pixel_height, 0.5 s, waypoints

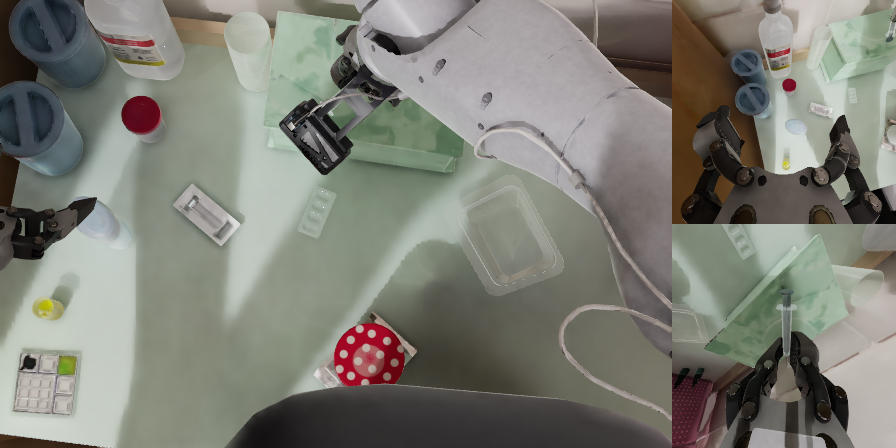R 27 864 330, -18 97 16, -67 -24 70, 9. L -301 805 207, 29 58 76, 93 3 -38, 121. Camera 1040, 0 98 19, 100 0 0

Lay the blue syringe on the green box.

R337067147503503499491
